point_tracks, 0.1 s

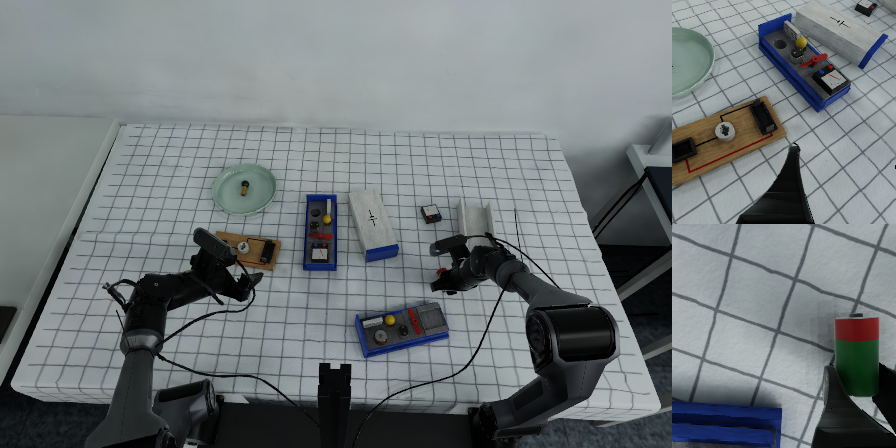R 276 147 991, -9 35 93, 95 -26 19, 26. L -189 93 844, 50 -12 86, 80 45 -40, 67. Camera 928, 1 -56 -83
0: (469.4, 272.6, 0.880)
1: (441.4, 287.4, 0.987)
2: (458.4, 282.0, 0.996)
10: (198.8, 282.7, 0.741)
11: (259.9, 279.5, 0.826)
12: (230.0, 258.6, 0.861)

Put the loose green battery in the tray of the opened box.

0: (471.0, 263.2, 0.858)
1: (443.0, 277.2, 0.968)
2: (457.5, 272.3, 0.975)
10: (211.1, 263.4, 0.755)
11: (269.0, 263.8, 0.839)
12: (243.7, 249.6, 0.875)
